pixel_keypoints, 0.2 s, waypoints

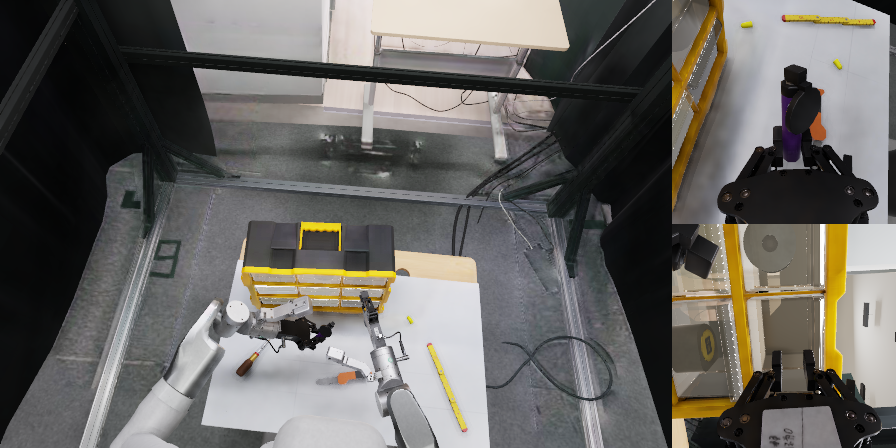R 74 192 1138, -26 -85 45, 4 -48 -88, 19. L -45 298 1177, 81 27 52, 17 74 -65, 16. Camera 1346, 2 -49 -87

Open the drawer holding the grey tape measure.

R543681518528619521529611516 L441653500481668505480658496
